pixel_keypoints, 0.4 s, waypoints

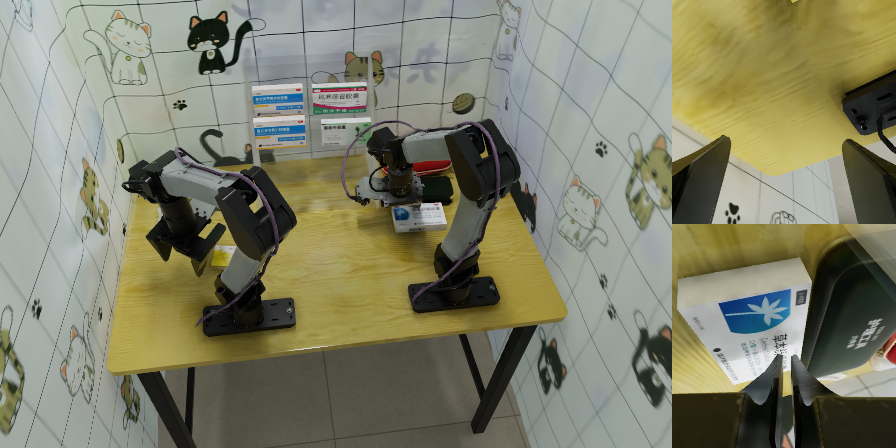R 198 -51 1418, 11 44 89, -8 -89 44, 6. L -330 82 1222, 4 61 79, 88 36 -32, 87. Camera 1069, 0 -67 -74

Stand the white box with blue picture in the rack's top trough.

R579441508578480509577471506 L334506500370571499329542501
